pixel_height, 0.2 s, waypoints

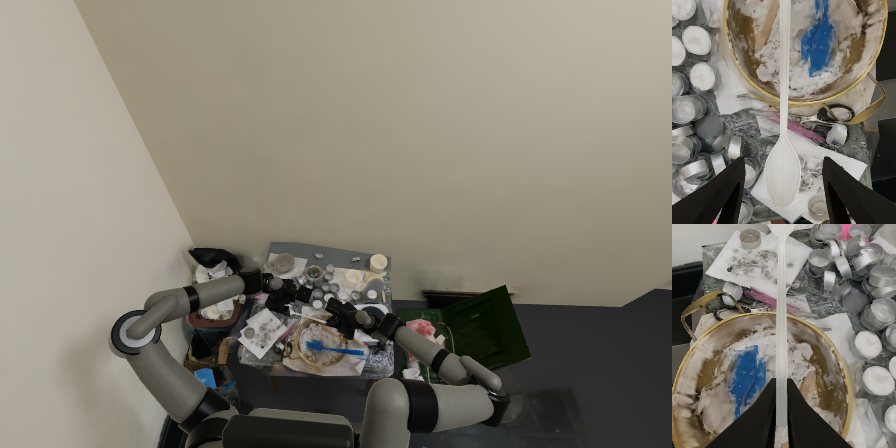R 10 1038 460, -74 65 19, 26 1 97, 6. L -123 997 495, 29 95 -7, -25 0 -97, 48. Camera 1177, 2 76 65, 100 -3 0

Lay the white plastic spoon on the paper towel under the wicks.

R329323140500500500494 L290307180501501499501
